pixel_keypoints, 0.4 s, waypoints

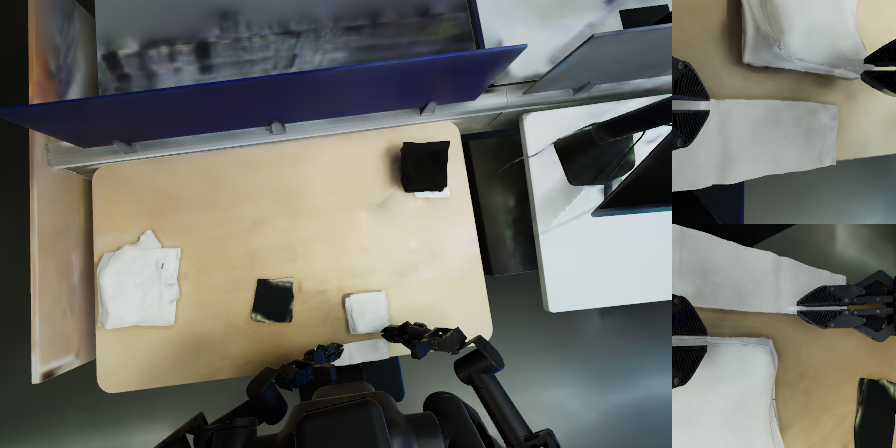R 180 395 1034, -73 18 66, -15 -98 10, 9. L 13 472 1067, 65 -2 76, 15 98 -10, 9. Camera 1131, -1 -10 -100

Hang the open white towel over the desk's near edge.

R579682495550680496549673495 L481703500504689501503681500
